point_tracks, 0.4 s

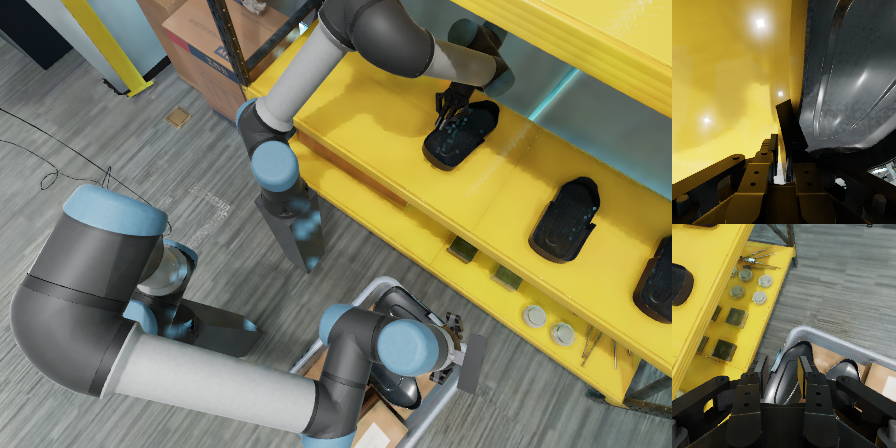R 245 255 735, 52 28 81, -30 94 -14, 28. L 346 -330 1169, -36 76 54, 70 61 -39, 8. Camera 1082, 0 -31 -95
0: (438.5, 347.7, 0.638)
1: (458.0, 336.5, 0.739)
2: (452.0, 359.5, 0.732)
10: (461.9, 87.8, 1.104)
11: (445.2, 125.4, 1.163)
12: (438.2, 121.1, 1.174)

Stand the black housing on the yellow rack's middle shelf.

0: (438.4, 347.7, 0.638)
1: (457.9, 336.5, 0.739)
2: (451.9, 359.5, 0.732)
10: (461.3, 89.1, 1.108)
11: (443.5, 125.9, 1.169)
12: (438.5, 122.8, 1.177)
